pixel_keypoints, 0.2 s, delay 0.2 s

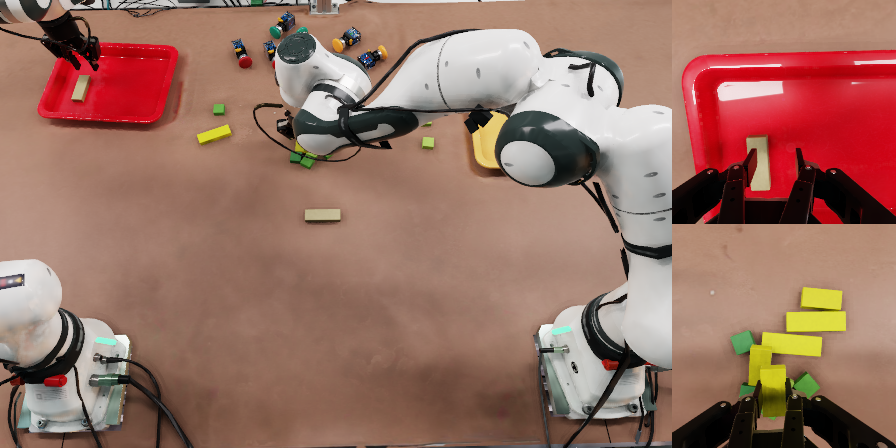R -67 -207 1148, 1 27 96, 100 -8 1, 27. L -660 -418 1242, 1 43 90, 100 8 -4, 46. Camera 1016, -1 -41 -91

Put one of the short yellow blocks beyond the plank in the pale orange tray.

R507327483502366484510367484 L251228472288280477261277477
